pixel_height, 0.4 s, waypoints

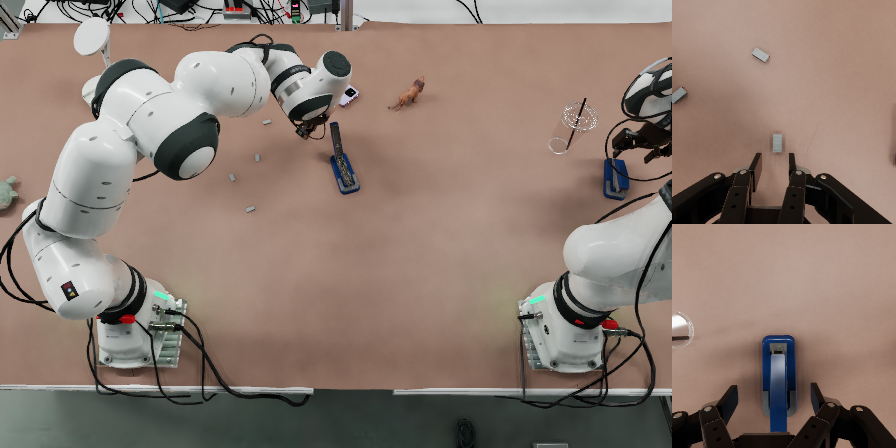R 802 1053 678, 0 100 0, 98 0 -22, 80. L -88 1091 801, -23 96 18, 60 0 80, 32. Camera 1137, -1 91 42, 100 1 0

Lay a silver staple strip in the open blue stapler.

R631160081499501501500 L299128047499548501499
